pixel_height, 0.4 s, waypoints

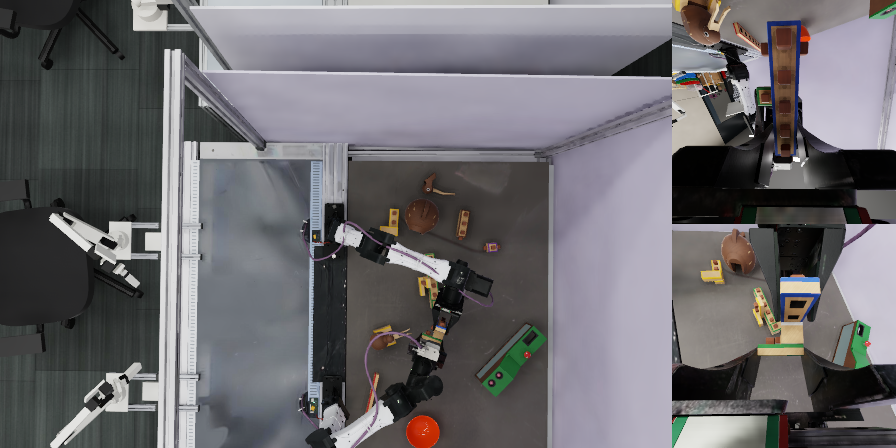R 254 1780 -325, 37 46 81, 93 -20 -31, 63. L 280 1746 -281, -19 50 -84, 93 -18 -31, 31. Camera 2009, -3 100 2, 100 3 0

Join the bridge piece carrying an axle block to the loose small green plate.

R432340237502500497526 L441325245506498502469
